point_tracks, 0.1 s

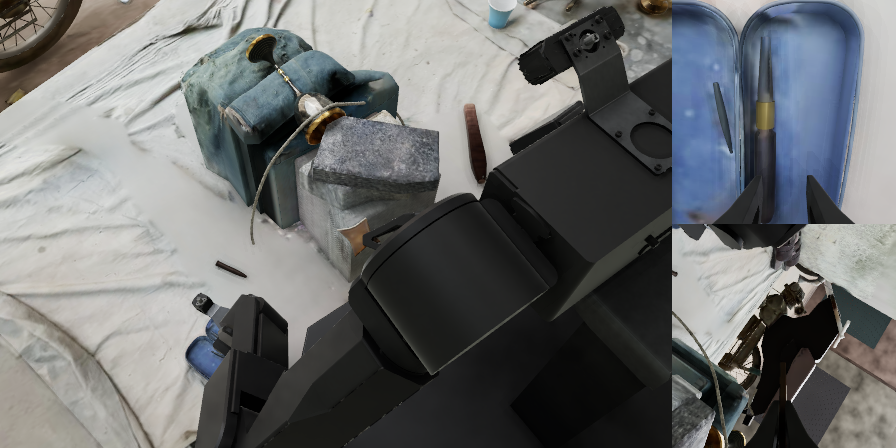R 50 22 890, -93 4 37, -38 -8 -92, 3. L -168 224 1170, -12 42 90, 54 -73 41, 24. Camera 1155, 0 -52 -86
0: (456.5, 237.6, 0.845)
1: (374.1, 240.4, 0.900)
2: (368.8, 239.4, 0.879)
10: (244.8, 327.7, 1.062)
11: (252.4, 335.5, 1.179)
12: (238.1, 354.8, 1.161)

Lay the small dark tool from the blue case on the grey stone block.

0: (456.6, 237.4, 0.845)
1: (373.8, 240.1, 0.899)
2: (369.2, 239.2, 0.881)
10: (240.7, 326.9, 1.058)
11: (248.0, 334.7, 1.176)
12: (233.0, 354.0, 1.157)
